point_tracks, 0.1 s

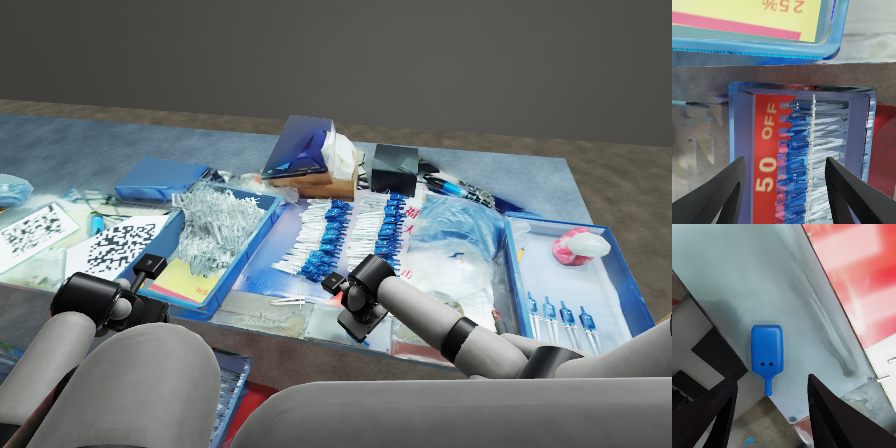R 54 232 750, -5 61 79, 69 -55 47, 47. L -368 193 668, -2 40 92, 97 21 -7, 50. Base. Camera 763, -4 -69 -73
0: (366.8, 304.8, 0.655)
1: (350.1, 337.2, 0.735)
2: (369.5, 316.7, 0.766)
10: (118.5, 309.9, 0.558)
11: (169.5, 323.9, 0.665)
12: (137.1, 315.7, 0.671)
base: (0.000, 0.000, 0.000)

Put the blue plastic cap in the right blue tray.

0: (366.5, 307.2, 0.659)
1: (350.0, 339.7, 0.738)
2: (369.2, 319.3, 0.770)
10: (118.5, 310.0, 0.558)
11: (169.4, 323.9, 0.665)
12: (137.0, 315.6, 0.671)
